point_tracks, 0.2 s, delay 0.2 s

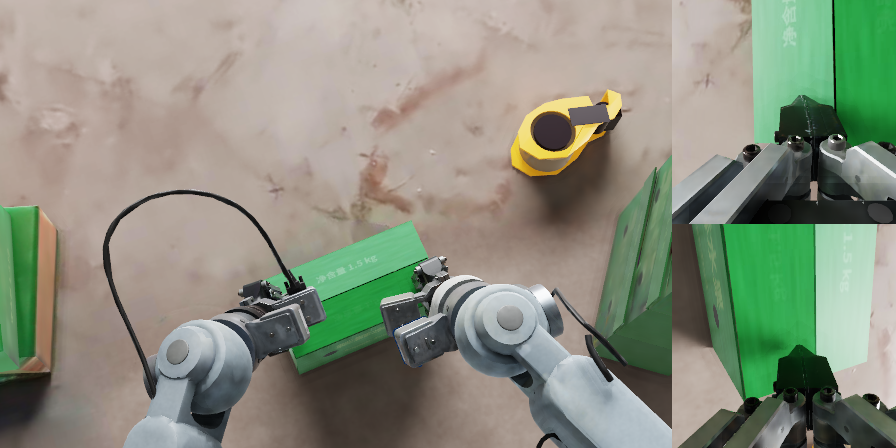R 103 71 1344, -22 -14 96, -34 -91 -21, 0. L -57 96 1340, 27 -18 95, 37 93 7, 0. Camera 1441, 0 -30 -95
0: (445.2, 297.6, 1.228)
1: (417.8, 285.1, 1.346)
2: (412.7, 271.3, 1.342)
10: (261.2, 322.5, 1.227)
11: (295.2, 304.8, 1.341)
12: (289.5, 290.5, 1.340)

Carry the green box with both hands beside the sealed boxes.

0: (493.4, 274.4, 1.244)
1: (449.7, 260.0, 1.357)
2: (445.1, 246.2, 1.350)
10: (241.3, 354.3, 1.212)
11: (272.2, 338.9, 1.330)
12: (259.8, 308.2, 1.324)
